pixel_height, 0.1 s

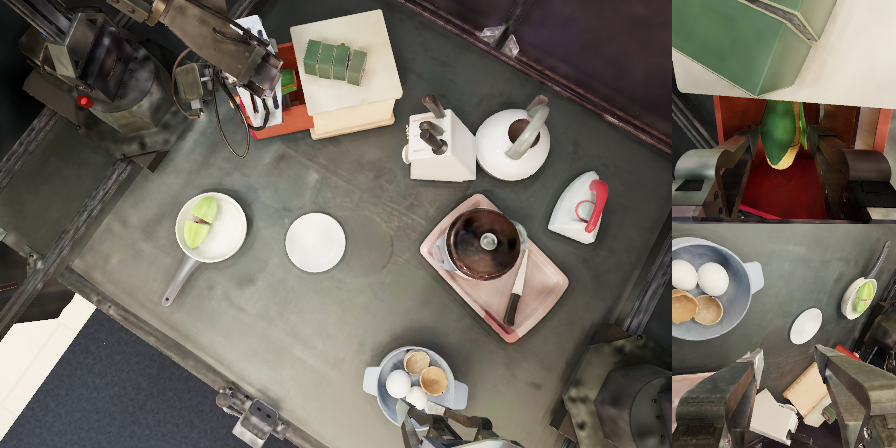R 97 540 -132, -48 82 31, -81 -55 20, 41. L -103 662 350, 1 94 35, 21 34 -92, 44. Camera 726, 0 99 17, 100 0 0

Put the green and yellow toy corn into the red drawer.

R418411186500500500501 L275083064500500500512
